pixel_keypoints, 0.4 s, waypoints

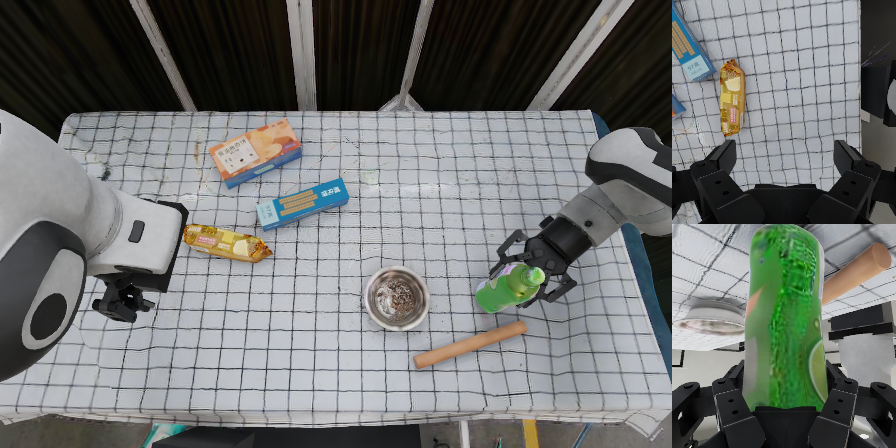R 322 120 745, -69 70 18, 65 72 -26, 60. L -246 64 546, -2 35 94, -13 93 -35, 85. Camera 852, 1 -36 -93

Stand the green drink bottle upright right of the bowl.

R722529501650563505693627496
